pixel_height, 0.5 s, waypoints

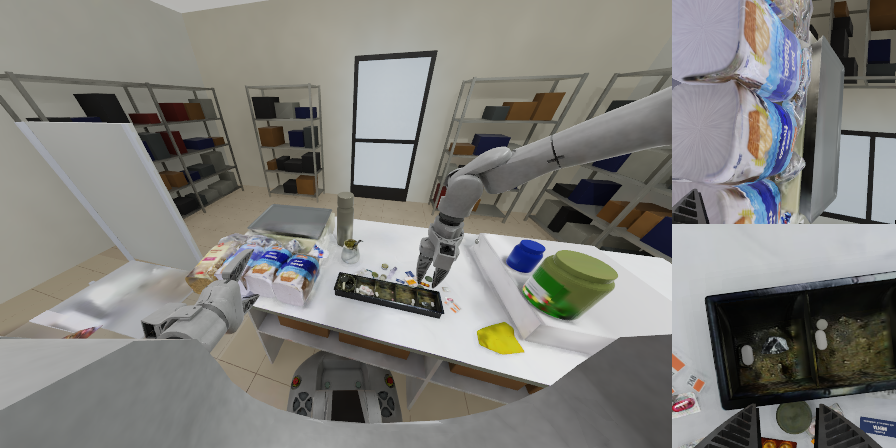R 297 504 423, 0 100 0, -92 0 38, 35. L -227 381 347, 1 36 93, -1 -93 36, 119. Base. Camera 568, -1 54 84, 100 1 0

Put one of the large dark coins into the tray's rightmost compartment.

R425280059501491500502 L252274187500500500499 B500500500
